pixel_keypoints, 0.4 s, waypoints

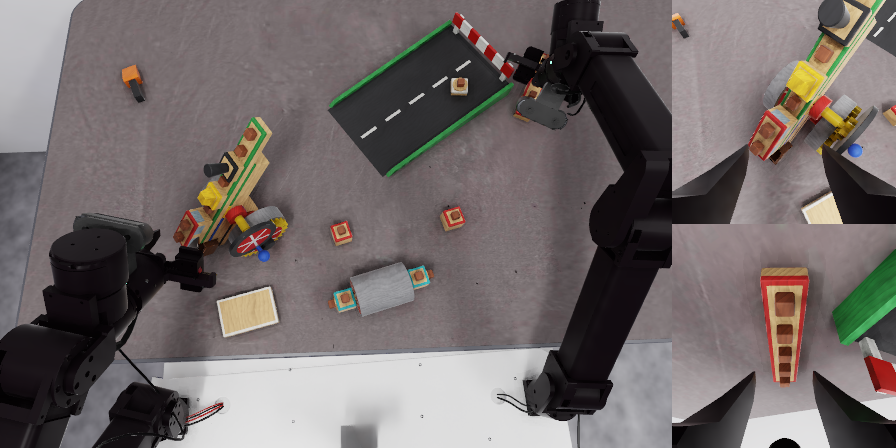R 396 -276 819, 23 -18 96, -89 -43 13, 44. L -222 24 595, 13 -43 89, 98 18 -6, 56. Camera 765, 0 -30 -95

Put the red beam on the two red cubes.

R721272507721299507687278507 L292599500369533500313518500
